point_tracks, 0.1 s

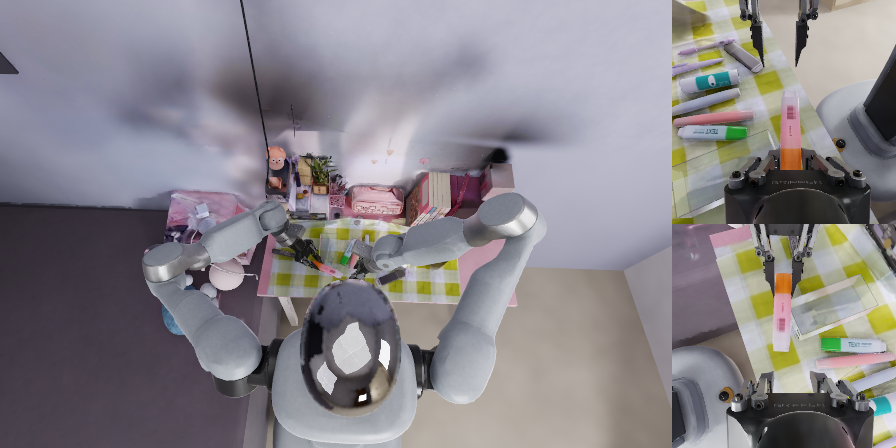R 58 177 1308, -32 32 89, 39 -81 43, 43. L -60 155 1350, 52 60 61, -41 80 -43, 25. Camera 1361, 0 -47 -88
0: (365.4, 266.3, 1.201)
1: (349.0, 281.3, 1.295)
2: (355.6, 265.8, 1.322)
10: (301.0, 247.9, 1.277)
11: (317.1, 271.2, 1.341)
12: (322.4, 260.9, 1.360)

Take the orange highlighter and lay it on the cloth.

0: (380.2, 263.8, 1.223)
1: (364.0, 282.1, 1.310)
2: (367.5, 264.7, 1.342)
10: (286.0, 247.4, 1.300)
11: (304.8, 266.5, 1.372)
12: (306.8, 261.8, 1.380)
